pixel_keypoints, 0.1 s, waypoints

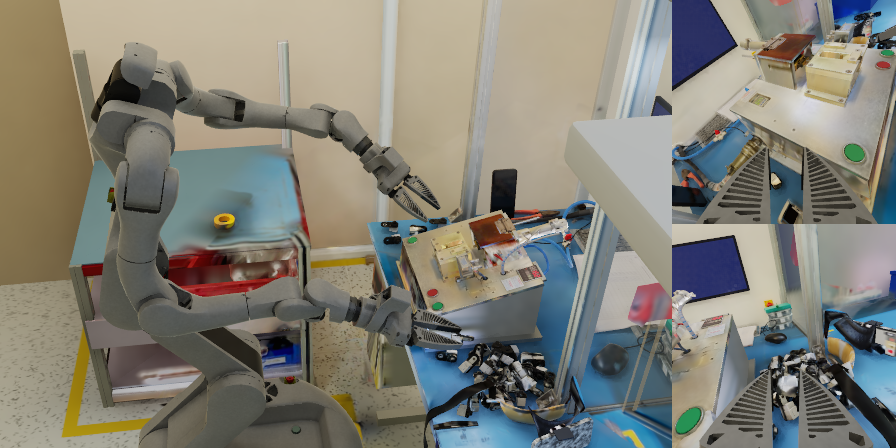R 272 258 1753, 94 27 19, -6 71 -70, 34. L 256 -35 2099, 71 70 -4, -68 67 -30, 42. Base. Camera 1324, 0 -83 -56

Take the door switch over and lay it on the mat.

R561624496602620507606631522 L557431487575494486595469477 B500500500
